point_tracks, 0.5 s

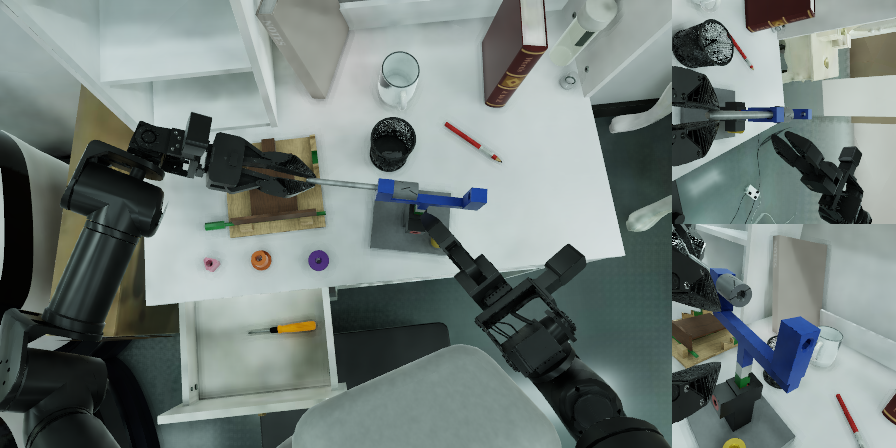R 161 1 818, -44 -64 63, 49 42 77, 52. L -46 -73 805, 94 17 31, -11 97 -20, 9. Camera 1003, 0 -20 -98
0: (475.3, 274.5, 0.743)
1: (423.7, 215.3, 0.790)
2: (438.0, 233.0, 0.846)
10: (236.4, 165.7, 0.768)
11: (307.3, 189.0, 0.802)
12: (309.5, 172.1, 0.808)

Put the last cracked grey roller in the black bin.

0: (479.6, 269.2, 0.708)
1: (430.3, 203.3, 0.752)
2: (431.2, 231.0, 0.808)
10: (236.4, 165.8, 0.768)
11: (307.7, 186.3, 0.803)
12: (309.1, 174.9, 0.807)
